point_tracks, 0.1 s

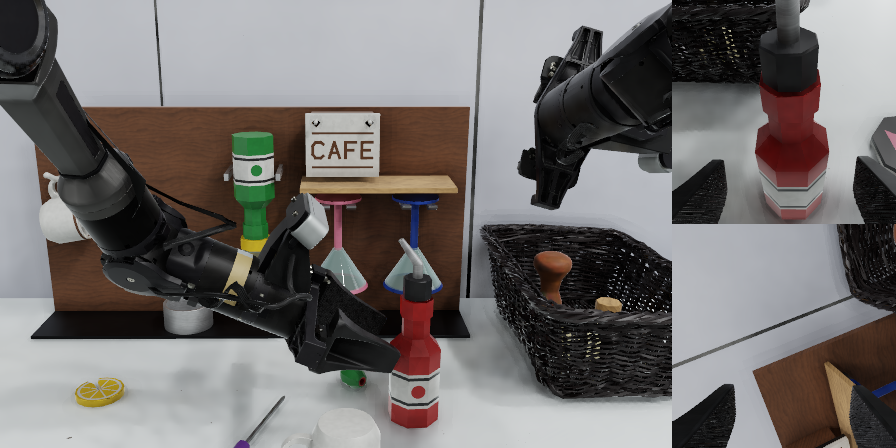R 202 -90 684, -6 6 100, -26 96 -7, 63. L 38 104 626, 90 38 20, 8 30 -95, 68. Camera 355, 0 -96 -28
0: (591.8, 106.2, 0.565)
1: (549.6, 94.0, 0.687)
2: (529.3, 173.9, 0.681)
10: (256.0, 290.4, 0.602)
11: (385.7, 361.4, 0.584)
12: (371.8, 317.3, 0.667)

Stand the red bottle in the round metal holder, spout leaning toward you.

0: (591.5, 106.6, 0.565)
1: (549.6, 94.1, 0.687)
2: (529.1, 174.3, 0.681)
10: (280.6, 303.5, 0.607)
11: (409.6, 374.7, 0.589)
12: (392.6, 330.2, 0.672)
